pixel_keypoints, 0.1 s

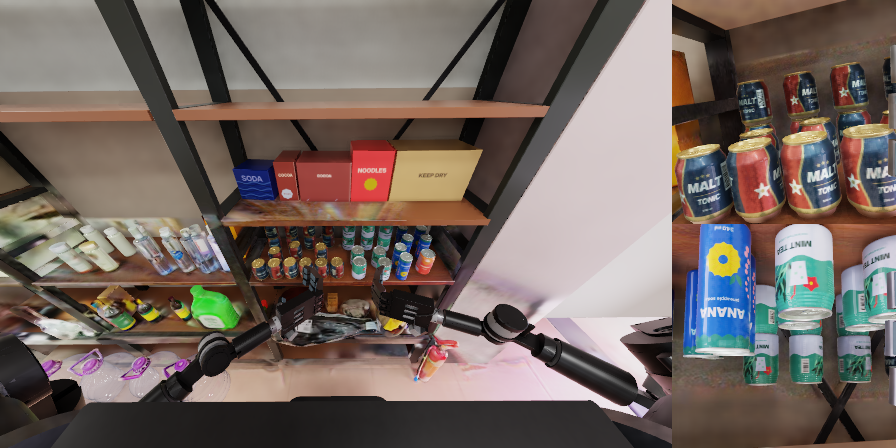R 234 252 731, 32 -36 88, 74 68 1, 80, tips -110 -54 139, -135 -144 139, -110 -164 137, -85 -182 130. L -174 260 723, -65 -34 68, 63 -74 23, 86, tips -110 52 140, -137 148 138, -114 170 136, -87 187 128. Base. Camera 720, -1 -81 -58

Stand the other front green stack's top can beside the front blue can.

R558634495551586497568609496t500499500i499499500m499499500r500499500 L472631500463586498447616502t500500500i500500500
